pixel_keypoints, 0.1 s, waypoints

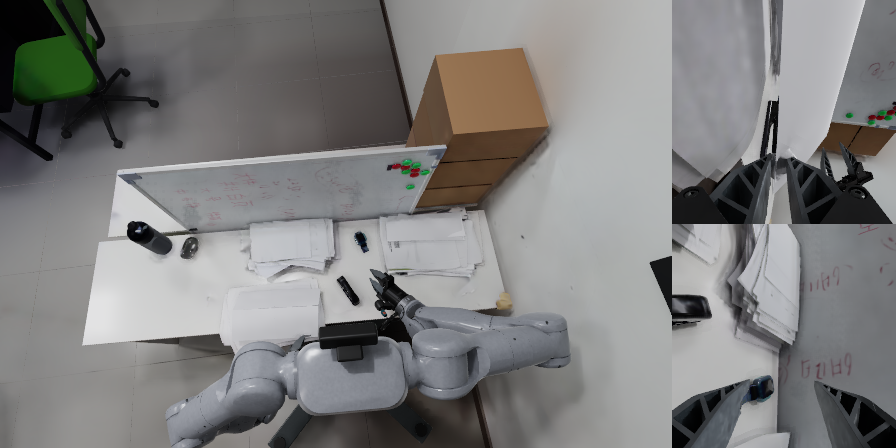R 123 177 1210, -58 -52 62, -4 -74 -67, 44. L -109 400 1244, 51 -76 40, -3 -48 -88, 9. Camera 1357, -1 -34 -94

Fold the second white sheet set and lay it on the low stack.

R560611500535587503536566497 L446705431466656451467658443
